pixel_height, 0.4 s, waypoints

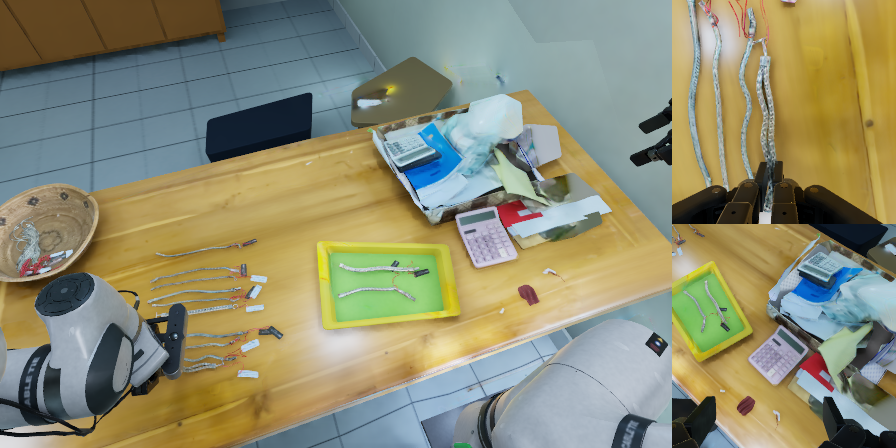R 501 469 490, -41 88 25, 54 2 84, 89. L -352 819 220, -1 100 -1, 11 0 -99, 10. Camera 862, 0 82 57, 100 0 0

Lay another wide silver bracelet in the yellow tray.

R637146392500500500500 L168338203500500499491
